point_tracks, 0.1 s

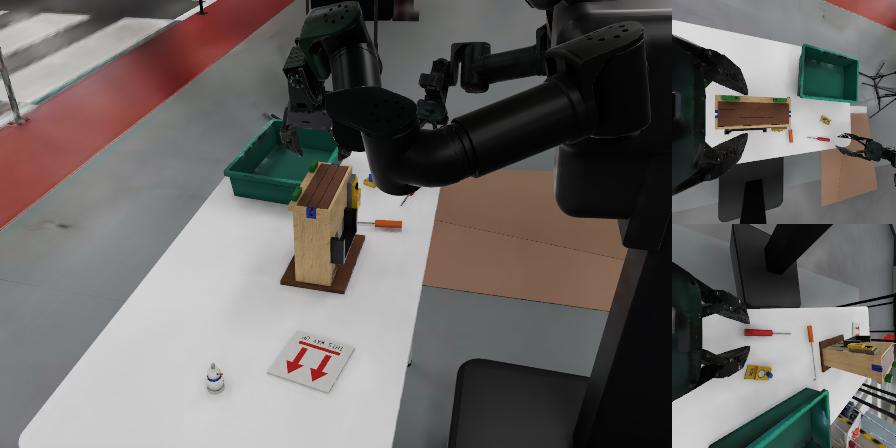R 222 -166 1711, -26 96 -8, -92 -22 33, 46. L -31 -128 1273, 8 59 80, 97 13 -19, 76. Camera 837, 0 -84 -54
0: (429.7, 119.7, 1.720)
1: (430.4, 164.4, 1.700)
2: (407.0, 159.8, 1.721)
10: (313.8, 116.9, 1.177)
11: (343.9, 162.8, 1.264)
12: (297.6, 157.7, 1.282)

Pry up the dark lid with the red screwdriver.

0: (429.3, 129.0, 1.716)
1: (429.5, 173.8, 1.695)
2: (406.4, 169.1, 1.717)
10: (313.7, 116.9, 1.177)
11: (343.8, 162.8, 1.264)
12: (297.4, 157.7, 1.283)
